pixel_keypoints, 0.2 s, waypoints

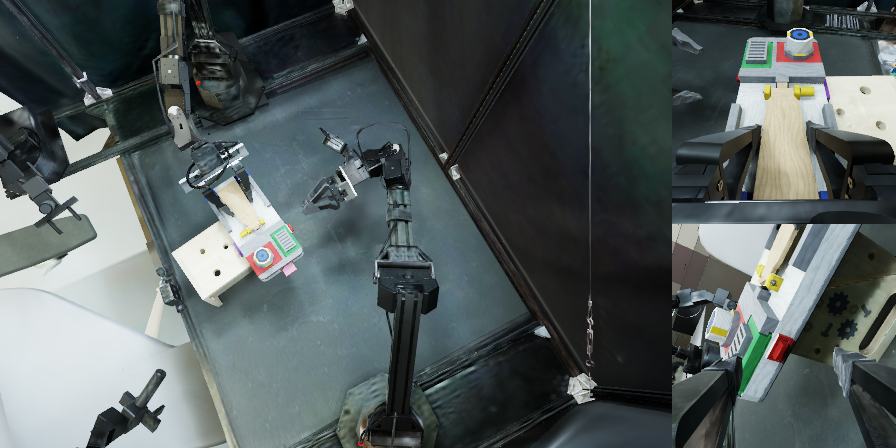R -65 -37 933, -89 46 4, -8 -25 96, 54. L -206 -40 928, 49 82 29, -82 55 -19, 41. Camera 1037, 0 -30 -95

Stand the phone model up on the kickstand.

R520440516470473511470472506 L373399507401474513408466504
